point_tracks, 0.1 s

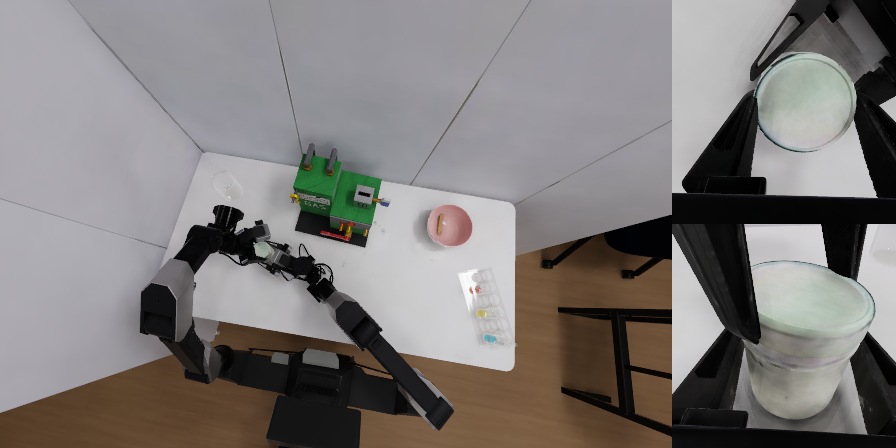R -245 93 922, -91 -38 19, 41 -87 25, 60. L -244 84 889, 39 22 89, 36 85 -37, 62. Camera 952, 0 -27 -96
0: (294.2, 266.3, 0.899)
1: (256.9, 262.7, 0.911)
2: (268.4, 241.1, 0.932)
10: (233.3, 244.3, 0.782)
11: (263.6, 261.6, 0.874)
12: (256.9, 239.0, 0.904)

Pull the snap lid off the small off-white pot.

0: (294.6, 266.4, 0.903)
1: (258.6, 260.7, 0.919)
2: (267.9, 243.3, 0.935)
10: (231.4, 239.6, 0.777)
11: (262.0, 257.2, 0.866)
12: (257.1, 239.9, 0.895)
